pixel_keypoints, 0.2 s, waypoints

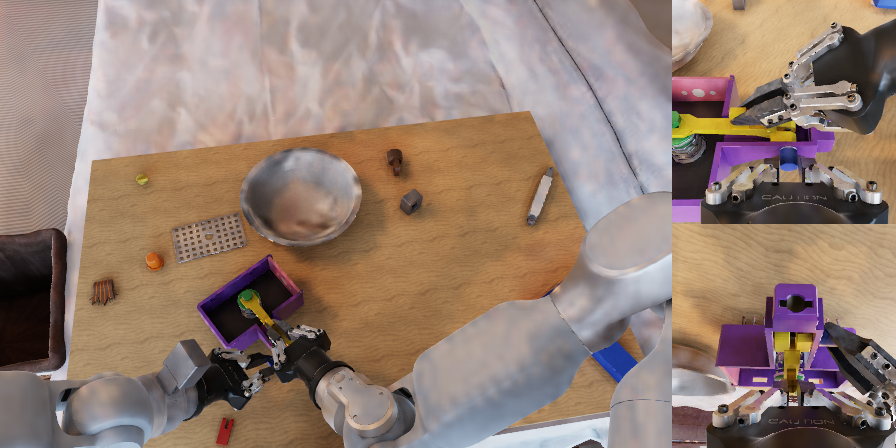R -104 160 856, -55 -30 78, -77 55 -33, 10. L -100 222 852, 53 1 85, 64 65 -41, 18. Camera 977, 0 -53 -85

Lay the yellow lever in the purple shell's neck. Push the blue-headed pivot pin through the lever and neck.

R473704499445638502426660498 L384734501446725498429691503
